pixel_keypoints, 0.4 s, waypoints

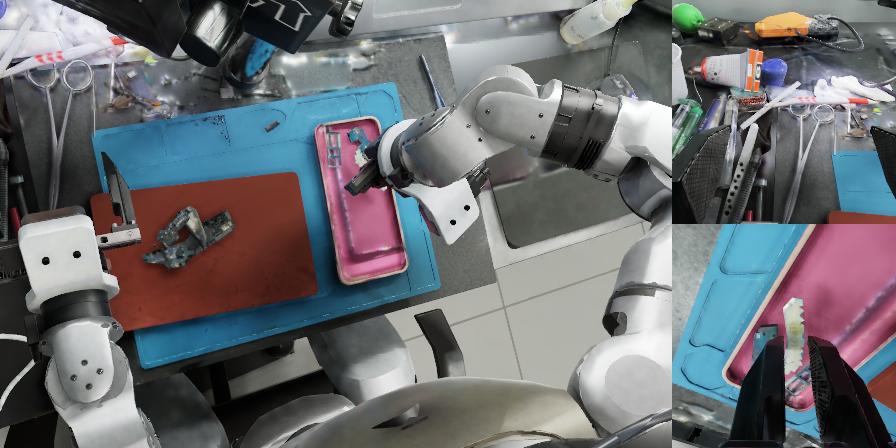R 39 -56 734, -31 6 95, -69 68 -26, 12. L -228 -42 570, -29 -91 31, 93 -19 32, 82. Camera 702, 33 -6 -94

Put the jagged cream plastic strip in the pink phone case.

R585396499541412497528431501 L245632500
